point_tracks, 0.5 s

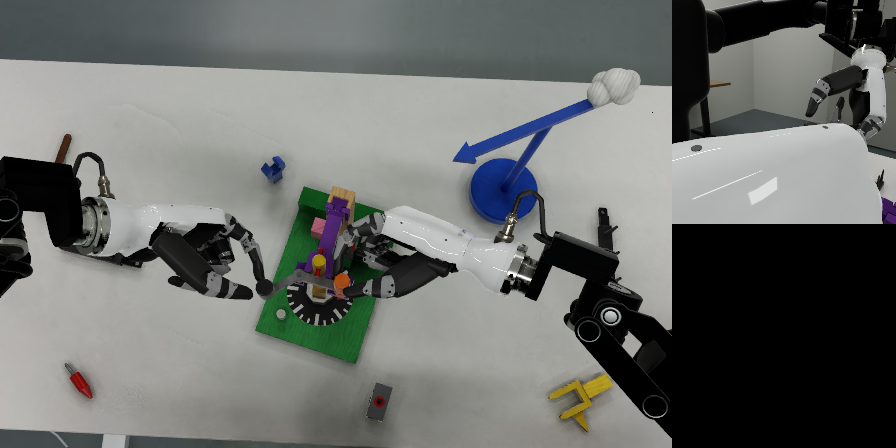R 4 59 703, -88 46 -16, -48 -85 23, 15, tips -42 134 182, -43 172 195, -48 131 147, -67 136 137, -87 143 129. L -83 62 710, 83 56 2, 30 -47 83, 22, tips 18 112 196, 17 170 199, 28 130 154, 49 134 148, 71 139 144. Camera 956, 0 -30 -96
0: (441.3, 228.7, 0.722)
1: (348.6, 297.9, 0.699)
2: (331.9, 267.9, 0.707)
3: (-0.042, 0.134, 0.182)
4: (-0.043, 0.172, 0.195)
5: (-0.048, 0.131, 0.147)
6: (-0.067, 0.136, 0.137)
7: (-0.087, 0.143, 0.129)
10: (157.3, 218.8, 0.708)
11: (262.9, 274.0, 0.727)
12: (246.3, 296.6, 0.692)
13: (0.018, 0.112, 0.196)
14: (0.017, 0.170, 0.199)
15: (0.028, 0.130, 0.154)
16: (0.049, 0.134, 0.148)
17: (0.071, 0.139, 0.144)

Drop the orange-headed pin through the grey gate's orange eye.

0: (440.4, 229.0, 0.724)
1: (351.7, 304.8, 0.699)
2: (327.7, 261.7, 0.711)
3: (-0.042, 0.132, 0.183)
4: (-0.042, 0.174, 0.195)
10: (157.4, 218.6, 0.707)
11: (262.6, 274.4, 0.726)
12: (246.7, 296.0, 0.693)
13: (0.018, 0.113, 0.196)
14: (0.017, 0.171, 0.199)
